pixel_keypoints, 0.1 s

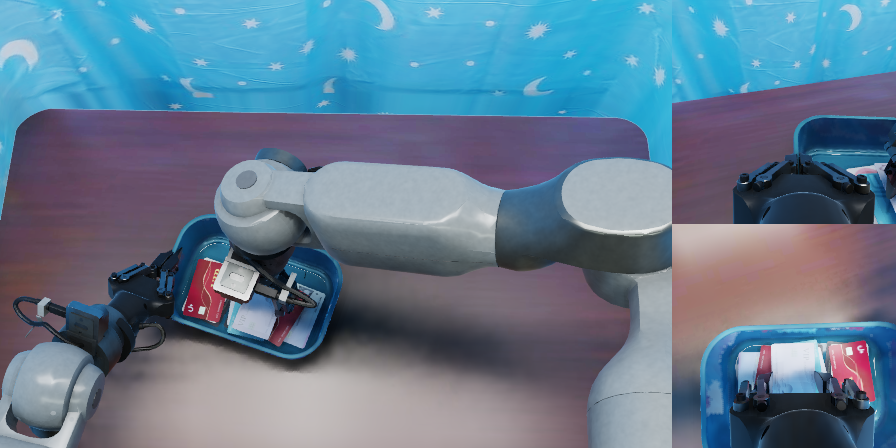R -106 114 1054, -8 44 89, -94 -33 8, 53. L -221 39 1063, 30 -52 80, 94 30 -16, 4. Camera 1078, 0 -34 -94

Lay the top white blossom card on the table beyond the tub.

R425544452448610458401584457 L300619500350544500337538500
